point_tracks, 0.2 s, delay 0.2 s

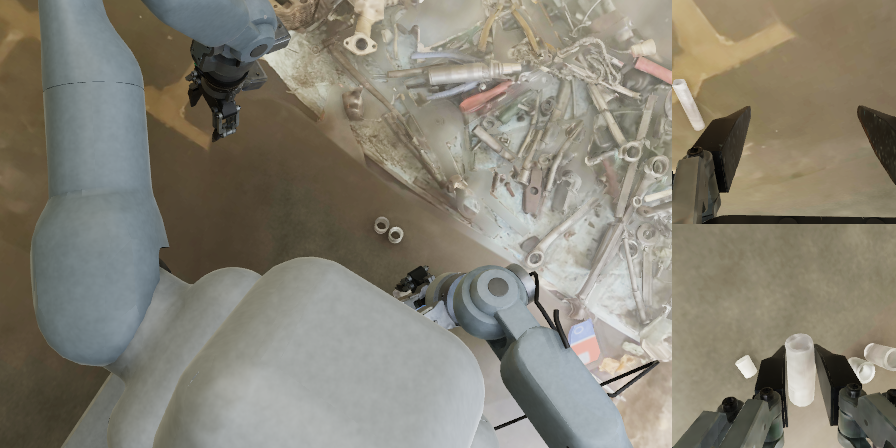R 108 113 1373, -31 3 95, -44 -89 -12, 19. L -214 -167 1363, -30 34 89, 52 84 -14, 69. Camera 1467, 0 -17 -99
0: (432.5, 296.8, 1.259)
1: (406.7, 303.4, 1.375)
2: (396.4, 282.2, 1.371)
10: (217.8, 85.9, 1.256)
11: (218.2, 144.1, 1.357)
12: (191.1, 99.0, 1.369)

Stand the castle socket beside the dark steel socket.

0: (446.1, 267.5, 1.280)
1: (390.7, 262.9, 1.371)
2: (391.1, 250.8, 1.368)
10: (217.9, 85.8, 1.256)
11: (218.3, 144.3, 1.357)
12: (191.1, 98.9, 1.369)
